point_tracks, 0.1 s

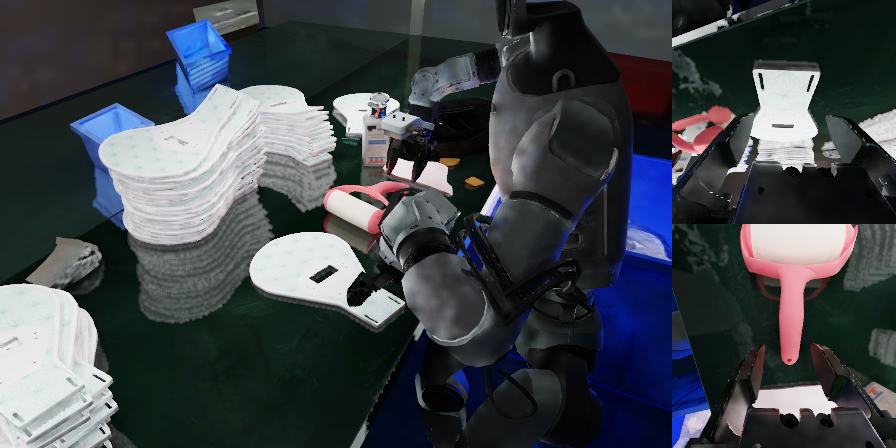R 128 -97 1009, -28 94 20, -74 -34 58, 49. L 50 89 744, -35 58 73, -67 39 -63, 80. Camera 521, 0 -84 -54
0: (421.3, 112.7, 0.986)
1: (417.0, 178.9, 0.989)
2: (387.9, 168.8, 1.029)
10: (409.9, 239.2, 0.656)
11: (348.4, 303.6, 0.712)
12: (392.5, 270.6, 0.775)

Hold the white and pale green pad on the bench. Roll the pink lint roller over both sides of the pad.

0: (425.5, 88.6, 0.971)
1: (420.0, 155.7, 0.973)
2: (390.2, 146.0, 1.013)
10: (414.5, 210.6, 0.634)
11: (352.1, 279.5, 0.693)
12: (398.4, 246.2, 0.755)
